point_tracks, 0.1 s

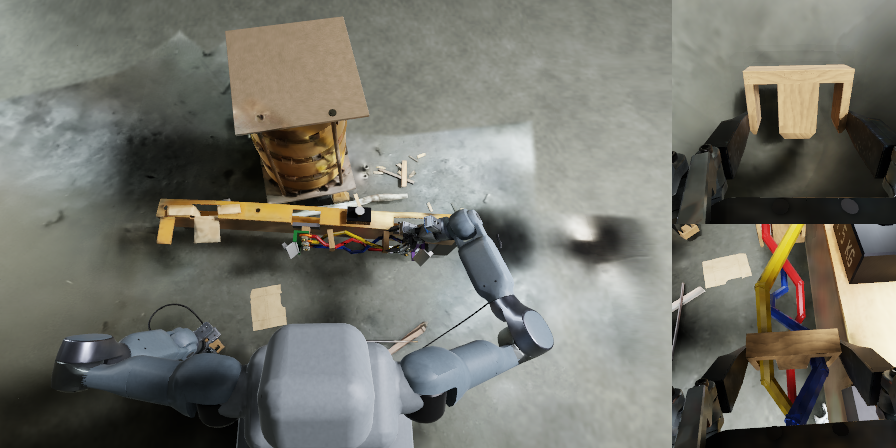R 186 62 1281, -71 21 67, 6 -93 35, 72. L -504 495 1414, -1 36 93, 71 66 -25, 72. Camera 1546, 1 -36 -93
0: (415.3, 235.0, 1.201)
1: (386.7, 253.2, 1.265)
2: (387.0, 229.3, 1.297)
10: (200.6, 345.7, 1.303)
11: (218.1, 355.5, 1.403)
12: (204.0, 338.5, 1.426)

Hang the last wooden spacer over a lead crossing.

0: (415.4, 234.4, 1.201)
1: (386.9, 254.8, 1.262)
2: (387.0, 227.0, 1.300)
10: (200.6, 345.7, 1.303)
11: (217.0, 354.2, 1.405)
12: (205.0, 339.6, 1.424)
